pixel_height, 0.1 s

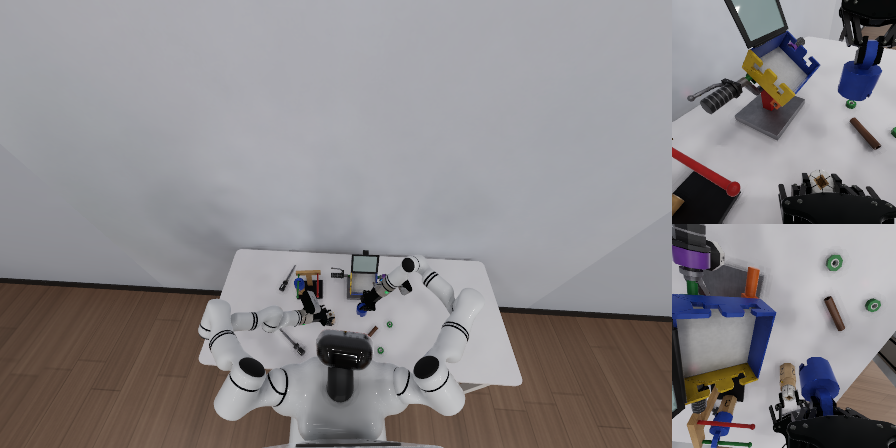R 108 1084 430, -50 86 -13, 23 -2 -97, 12. L -29 1189 431, 63 71 32, 44 1 -90, 30. Camera 1281, 0 78 63, 100 0 0

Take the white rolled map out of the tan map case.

R362306196500500500488 L329311129501500500470
